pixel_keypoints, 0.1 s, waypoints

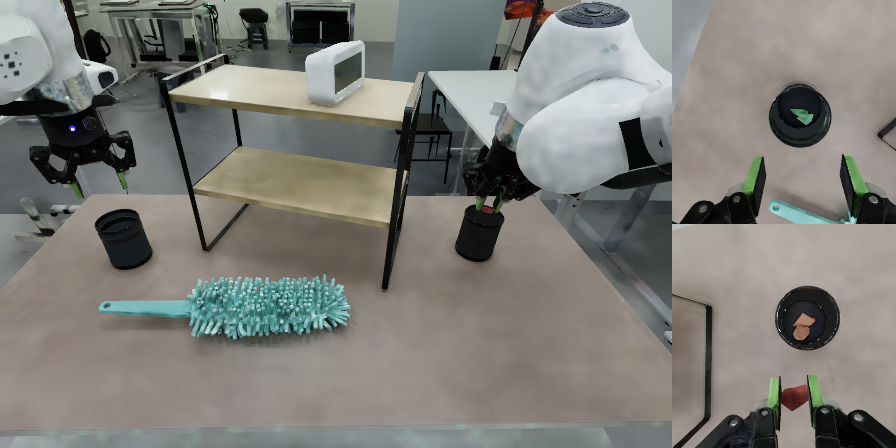R 280 -38 674, 4 55 84, 98 14 -14, 26. L -417 -65 658, -13 67 73, 86 -29 42, 65. Camera 674, 2 -80 -60

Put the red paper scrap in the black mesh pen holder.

R677393562649463544661464549 L242361500292438498243454502
